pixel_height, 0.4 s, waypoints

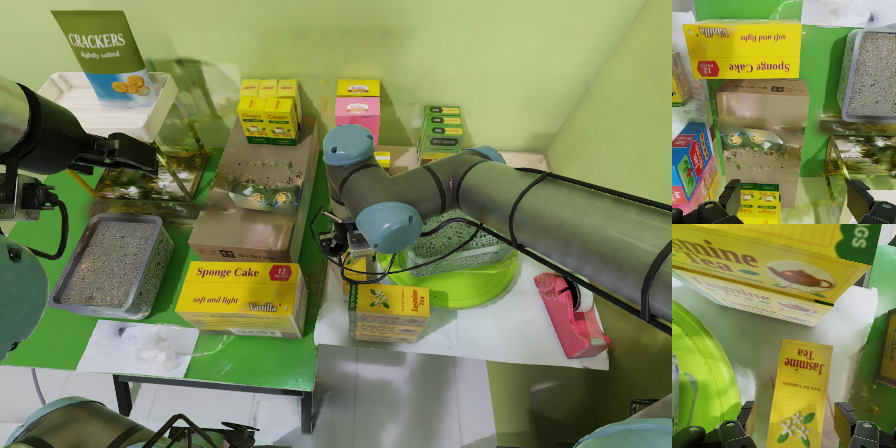R 16 671 332, 4 99 -10, -99 2 -14, 66. L -307 352 319, 2 89 45, -100 0 5, 87. Camera 771, -4 85 53, 100 4 0

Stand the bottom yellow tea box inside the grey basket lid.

R355259091499508499499
